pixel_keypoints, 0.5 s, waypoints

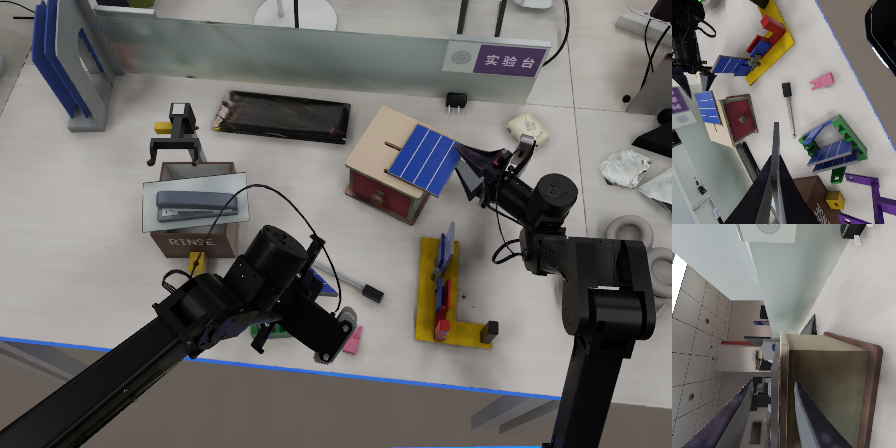R 218 -121 997, -70 -63 33, 0 46 89, 40. L -31 93 791, 43 3 90, -51 83 22, 6. Camera 953, -1 -44 -90

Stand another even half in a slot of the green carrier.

R676460500625383498619413502 L424599502452613506464602510
